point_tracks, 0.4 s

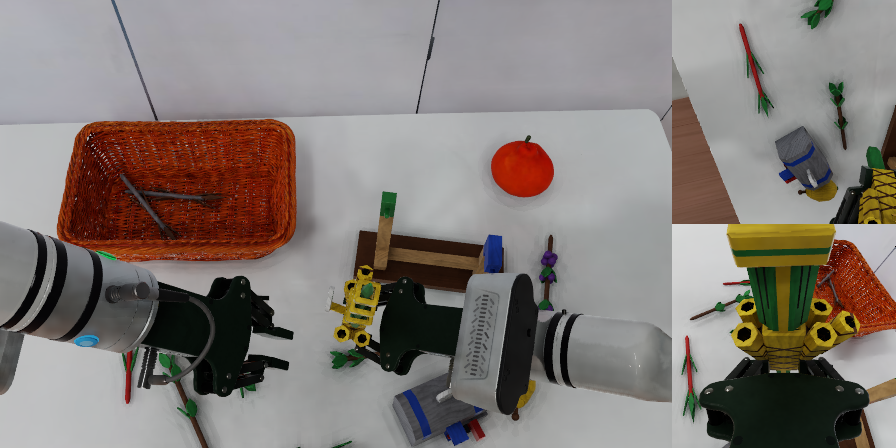R 19 95 629, -78 -2 63, 22 -94 25, 24. L -51 102 515, 61 32 73, 12 -94 32, 17. Camera 764, 0 -50 -87
0: (464.3, 334.6, 0.554)
1: (350.7, 341.0, 0.624)
2: (360.1, 298.0, 0.635)
10: (153.3, 316.2, 0.428)
11: (276.6, 325.7, 0.521)
12: (269.6, 371.5, 0.509)

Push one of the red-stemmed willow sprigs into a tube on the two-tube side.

0: (479.3, 342.5, 0.572)
1: (365.6, 341.6, 0.638)
2: (369.6, 322.6, 0.645)
10: (203.0, 353.1, 0.473)
11: (291.0, 360.8, 0.576)
12: (287.3, 402.1, 0.561)
